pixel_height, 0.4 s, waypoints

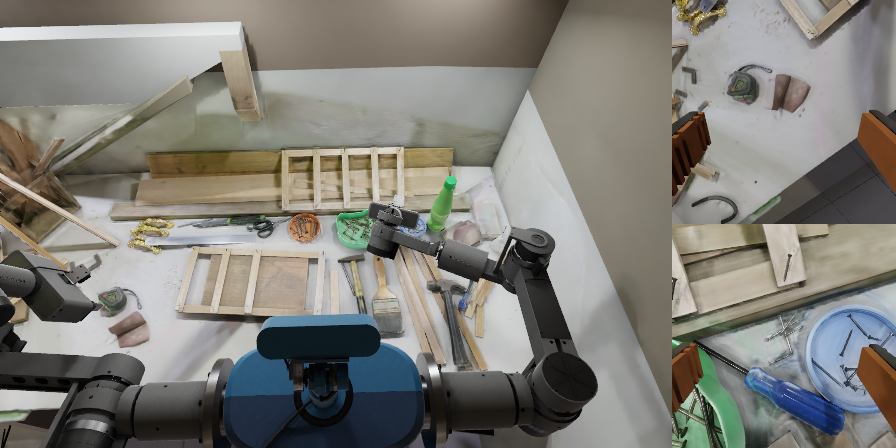R 175 1029 716, 18 79 58, 95 0 -30, 68. L -515 766 340, 0 95 31, 74 21 -64, 68. Camera 1100, -1 83 55, 100 1 0

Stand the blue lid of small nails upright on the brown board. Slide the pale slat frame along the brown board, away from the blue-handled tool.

R401218037508499497500
